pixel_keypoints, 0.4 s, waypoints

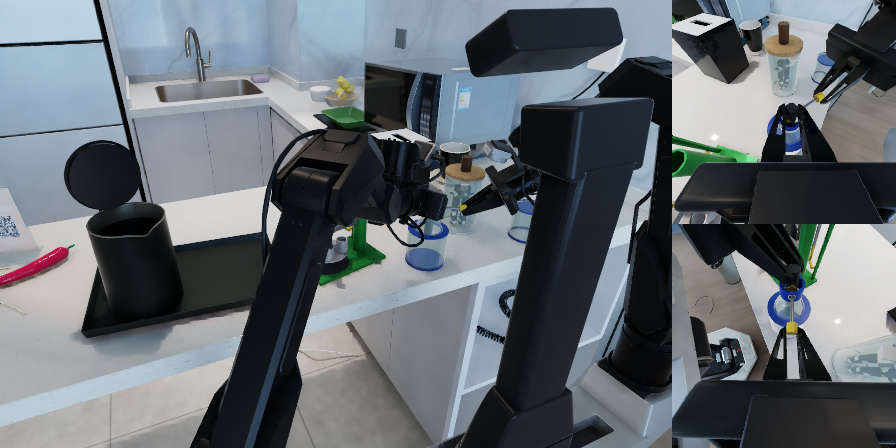R 266 -30 882, -85 44 28, 2 -51 86, 12. L 190 -52 867, 59 -8 81, 78 31 -54, 16. Camera 533, 0 -87 -49

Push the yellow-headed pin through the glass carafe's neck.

R686437499630482506627475494 L567466501599464506590461496
